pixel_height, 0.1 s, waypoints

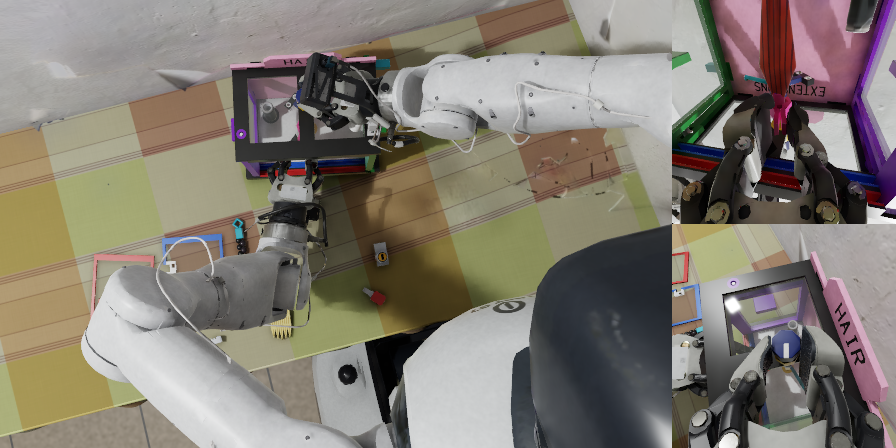R -55 956 280, -85 50 15, 18 1 98, 25. L -66 1051 229, 15 11 98, -99 -1 15, 11. Camera 1185, -1 100 8, 100 1 0

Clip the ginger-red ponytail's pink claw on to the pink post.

R305097229500500500475 L302142134500500500513
